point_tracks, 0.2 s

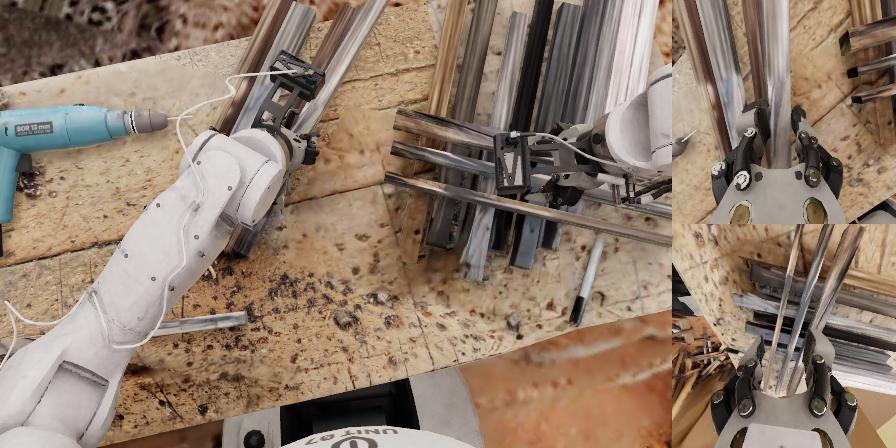R 265 -66 776, -34 15 93, -2 -99 15, 55. L -53 -139 866, 27 -36 89, 88 48 -7, 29. Camera 930, 0 -15 -99
0: (598.2, 152.1, 0.664)
1: (532.6, 202.6, 0.770)
2: (528.8, 149.0, 0.782)
10: (271.7, 151.5, 0.759)
11: (314.8, 139.7, 0.864)
12: (286.9, 124.8, 0.868)

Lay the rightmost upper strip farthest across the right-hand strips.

0: (559.3, 166.2, 0.659)
1: (500.1, 217.3, 0.764)
2: (492.9, 162.9, 0.775)
10: (268.7, 159.6, 0.727)
11: (313.3, 147.6, 0.831)
12: (303.0, 138.9, 0.833)
